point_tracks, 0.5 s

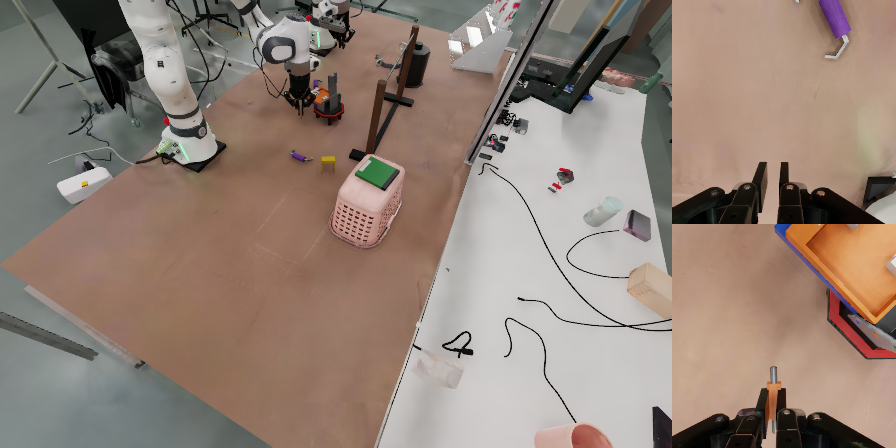R -146 -469 1280, -5 58 82, 100 -1 7, 11. L 29 -861 1474, 6 37 93, -90 -39 21, 14. Camera 871, 6 -58 -81
0: (299.7, 84.6, 1.182)
1: (297.2, 111.8, 1.279)
2: (304.7, 111.9, 1.281)
10: (340.9, 20.5, 1.363)
11: (338.8, 44.1, 1.478)
12: (345.2, 45.9, 1.470)

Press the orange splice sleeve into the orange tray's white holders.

0: (306.6, 70.6, 1.200)
1: (305.2, 99.1, 1.294)
2: (309.6, 98.1, 1.300)
10: (340.9, 20.5, 1.363)
11: (338.9, 44.1, 1.478)
12: (345.3, 45.9, 1.470)
